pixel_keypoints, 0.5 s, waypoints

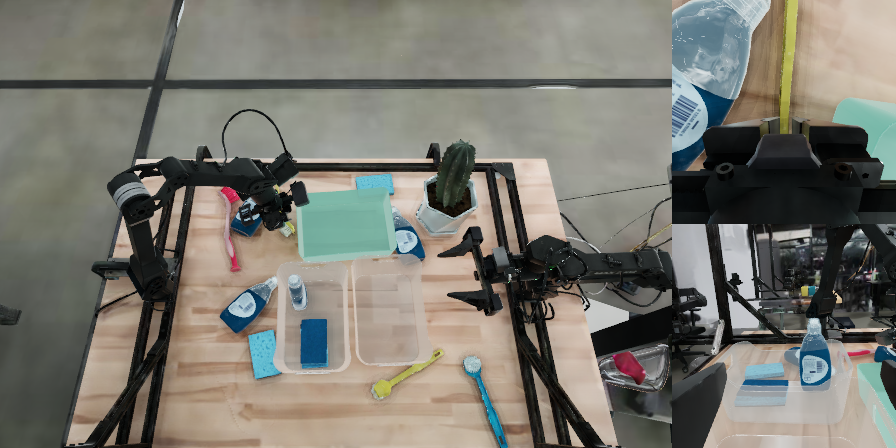R 231 106 869, -99 9 -8, -11 -88 46, 80. L -148 -24 1146, 21 36 91, 94 -34 -8, 8. Camera 1043, 0 -42 -91

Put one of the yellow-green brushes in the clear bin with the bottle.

R666567500 L424426393446458404439462404
